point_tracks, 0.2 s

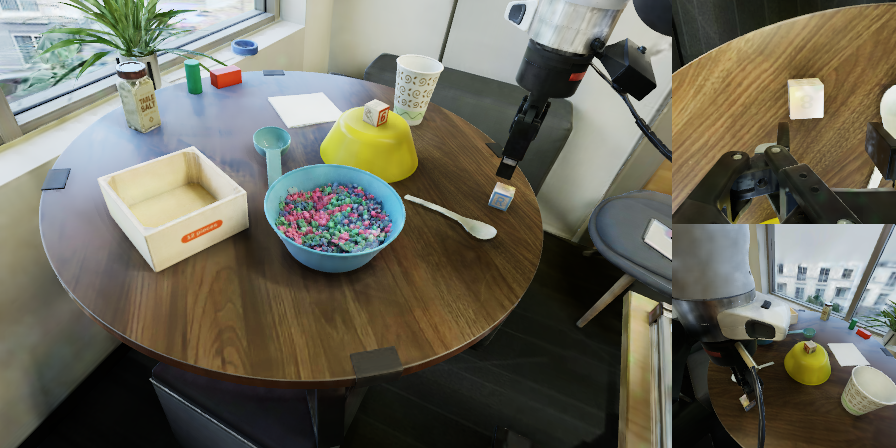R 254 -89 597, -10 75 65, -49 54 -69, 57. Camera 386, 10 -74 -67
0: (544.8, 82.9, 0.518)
1: (514.4, 152.3, 0.623)
2: (504.1, 175.0, 0.570)

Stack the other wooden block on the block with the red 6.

0: (547.8, 90.1, 0.526)
1: (517.1, 156.1, 0.632)
2: (506.9, 179.9, 0.580)
